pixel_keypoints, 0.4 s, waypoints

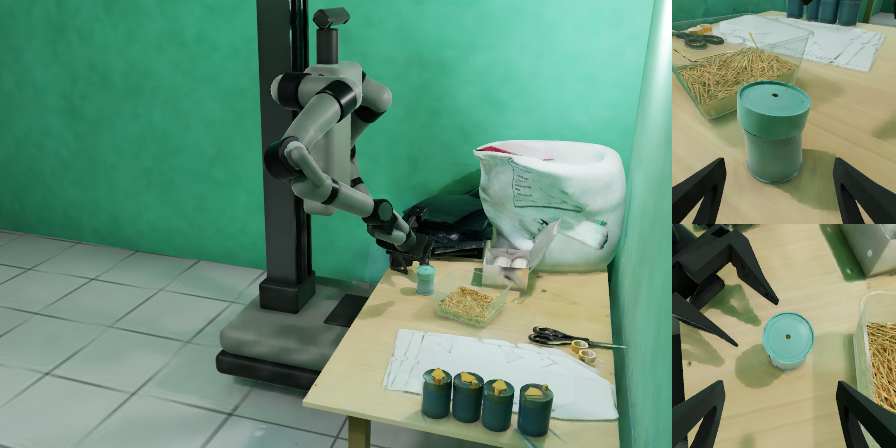R 217 88 1846, 38 45 81, 84 20 -50, 71. L 236 132 1966, 28 51 -81, -96 10 -27, 67. Base. Camera 848, 0 -94 -34

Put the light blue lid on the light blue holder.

R566519499563541500596553498 L565534500565570499595565501 B500500500
